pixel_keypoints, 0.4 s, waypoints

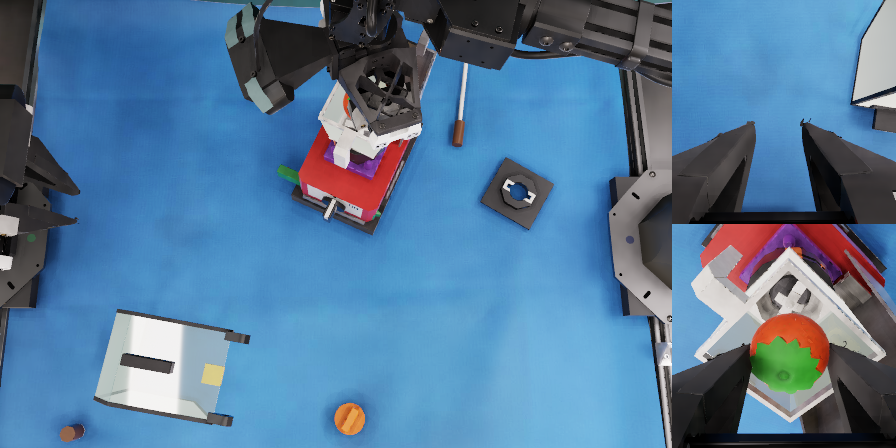R 30 -128 608, -2 23 97, -32 -92 21, 39. L -264 -19 580, 49 20 85, 1 97 -23, 24. Camera 790, 1 -22 -97

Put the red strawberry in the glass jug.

R538224502541364499517270504 L121421500231508499235436501
